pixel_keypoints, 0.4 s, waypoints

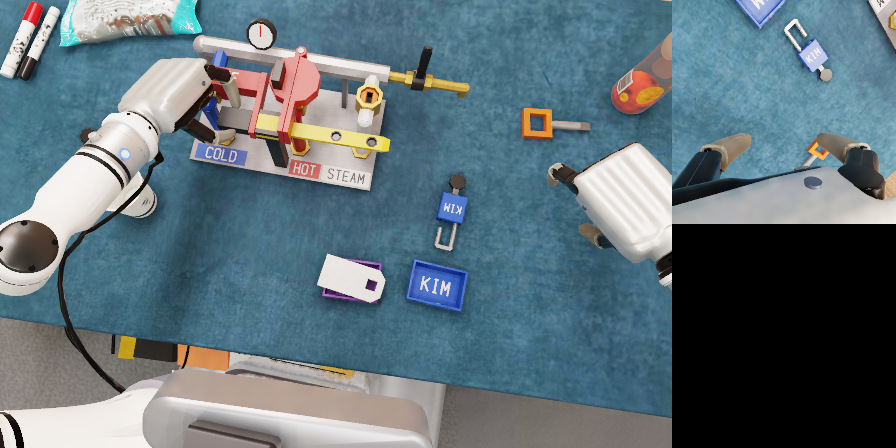R 284 -23 583, -11 5 99, -55 -84 -2, 58, tips -3 59 127, -3 137 134, -9 86 77, -27 85 72, -46 91 69. L -138 -142 650, 58 22 78, 14 -97 17, 29, tips -2 70 134, 0 123 142, 10 86 85, 28 87 81, 46 93 78. Camera 755, -1 -22 -97

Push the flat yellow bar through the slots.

R807454500752514500715428500t500501500i500499500 L322283498403310500395375497t500498501i500502501
